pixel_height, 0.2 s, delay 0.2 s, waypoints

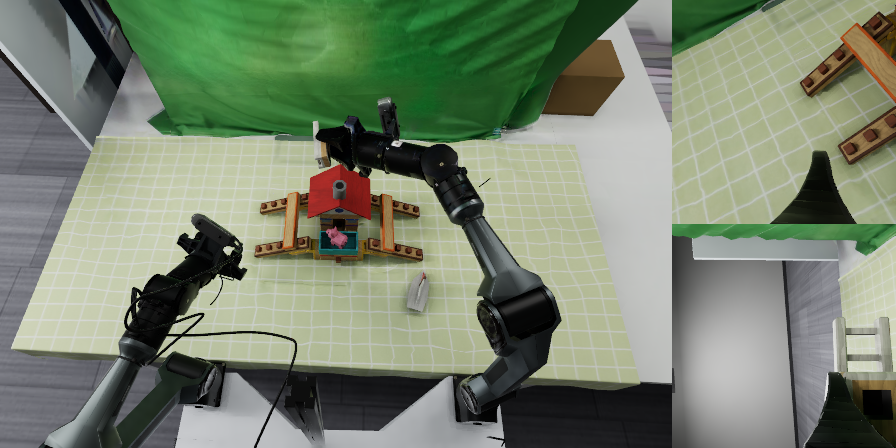R -20 605 485, -87 25 42, 23 97 -8, 31. L -230 773 352, 19 66 73, 86 24 -45, 49. Camera 977, 0 89 46, 100 0 0

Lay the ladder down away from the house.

R316203271440495510469 L273243265532572529501
